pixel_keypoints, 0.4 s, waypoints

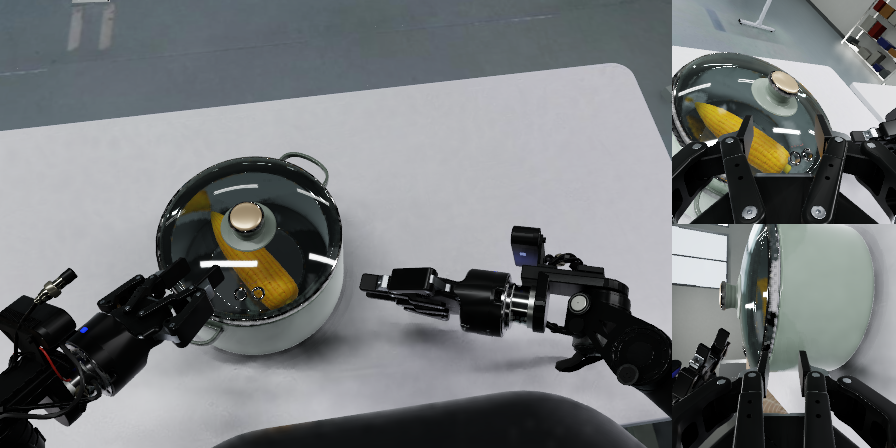R 47 77 839, -93 -10 36, 30 39 87, 29. L -157 54 776, 56 -57 60, 78 12 -62, 57. Camera 911, 0 -45 -89

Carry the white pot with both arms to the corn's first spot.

R637561513537526521550546524 L288707493381594497340591496
